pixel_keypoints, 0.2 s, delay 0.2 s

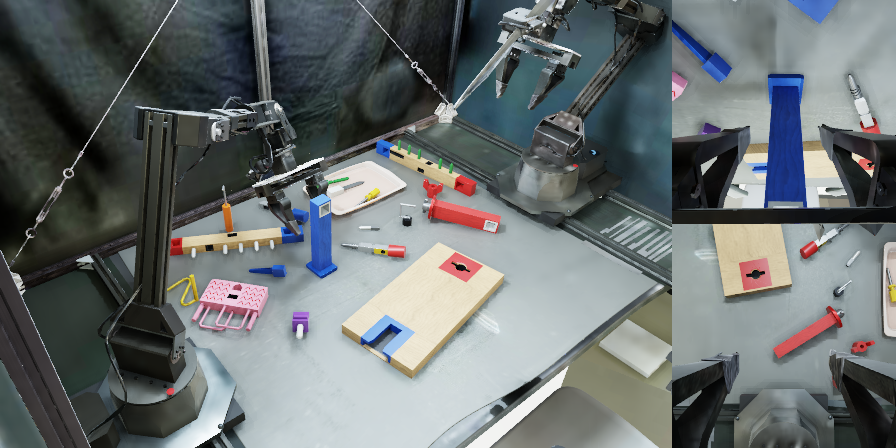R 337 -235 1064, -35 88 32, -62 -47 63, 63. L -51 -1 1100, 33 92 22, 74 -40 54, 58. Camera 755, 0 -80 -60

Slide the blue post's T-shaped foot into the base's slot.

R707220498696326499660305499 L455420496491497494462519497
